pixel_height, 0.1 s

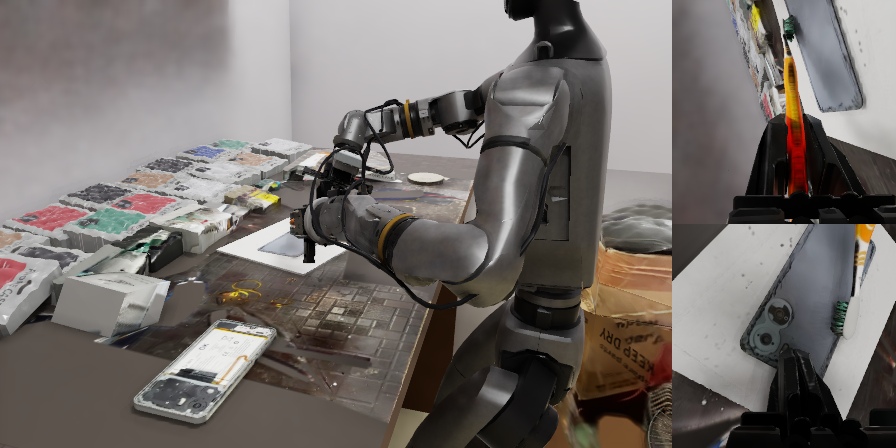R -18 322 947, -30 81 -50, -94 -35 0, 0. L -59 281 800, -49 33 81, 3 93 -36, 12. Camera 339, 0 33 94, 100 -1 0

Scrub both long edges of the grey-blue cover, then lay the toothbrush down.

R329223007502500496500 L290230056500494499488
